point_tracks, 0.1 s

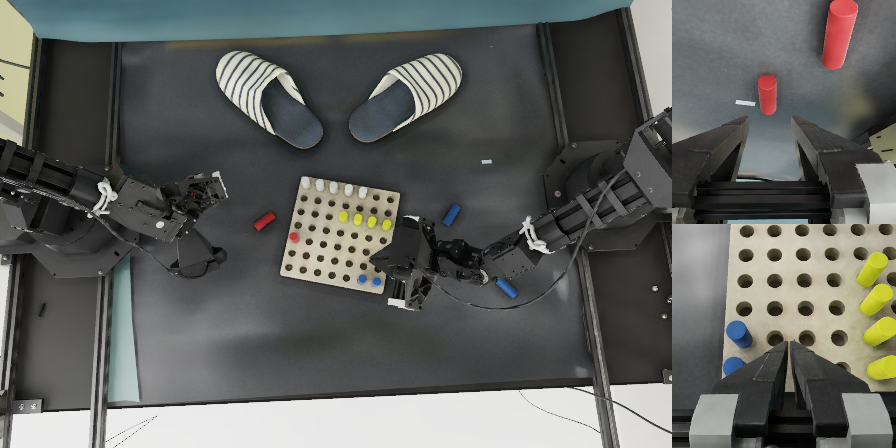R 69 63 843, -73 0 69, 20 -96 21, 0. L -272 -61 867, -18 -27 95, -94 33 -8, 30. Camera 875, 0 -22 -98
0: (434.6, 263.9, 0.761)
1: (374.2, 265.7, 0.841)
2: (376.2, 254.6, 0.845)
10: (176.0, 205.8, 0.754)
11: (171.9, 194.6, 0.865)
12: (198.7, 185.5, 0.869)

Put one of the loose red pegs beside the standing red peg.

0: (434.6, 264.0, 0.760)
1: (374.2, 265.7, 0.841)
2: (376.3, 254.6, 0.845)
10: (180.1, 207.2, 0.766)
11: (175.3, 195.9, 0.878)
12: (201.8, 186.8, 0.882)
